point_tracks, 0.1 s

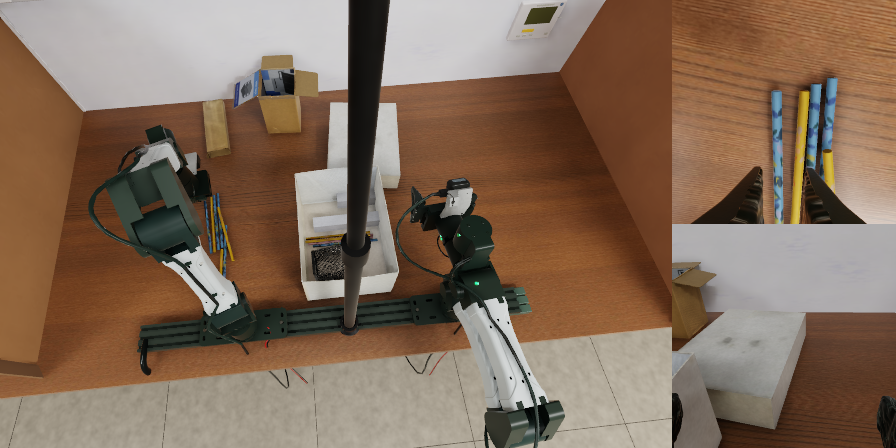R 224 -81 827, -21 -83 52, 98 -16 13, 93. L -367 -71 968, -3 27 96, 97 -22 9, 22. Camera 890, -2 -46 -89
0: (453.4, 232.8, 0.764)
1: (410.3, 192.5, 0.820)
2: (457.0, 185.0, 0.834)
10: (182.2, 180.1, 0.852)
11: (207.0, 196.0, 0.970)
12: (191.3, 199.3, 0.966)

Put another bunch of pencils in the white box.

0: (453.4, 232.8, 0.764)
1: (410.3, 192.5, 0.819)
2: (457.0, 185.0, 0.834)
10: (182.2, 180.1, 0.852)
11: (207.7, 195.8, 0.970)
12: (190.6, 199.4, 0.965)
